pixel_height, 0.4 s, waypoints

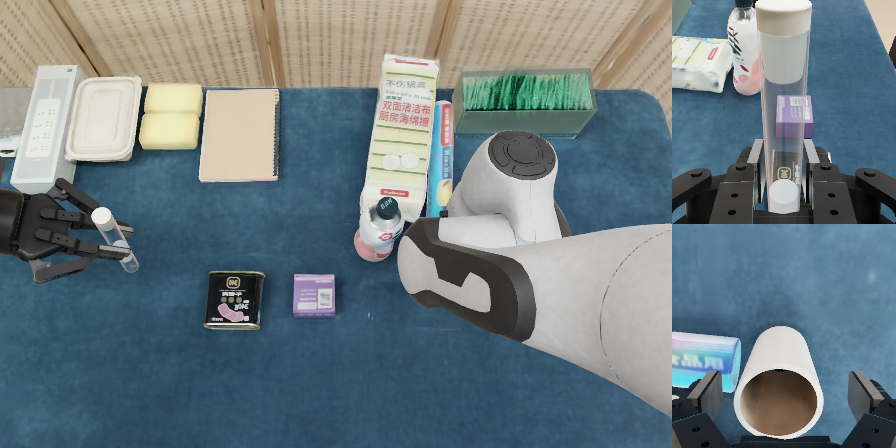R 198 773 250, 1 100 -1, 1 -1 -100, 75. L -280 598 210, 83 55 1, 1 0 -100, 21. Camera 860, 1 93 36, 100 -1 0

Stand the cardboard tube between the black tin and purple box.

R451254078501500500455 L115241262501500501479
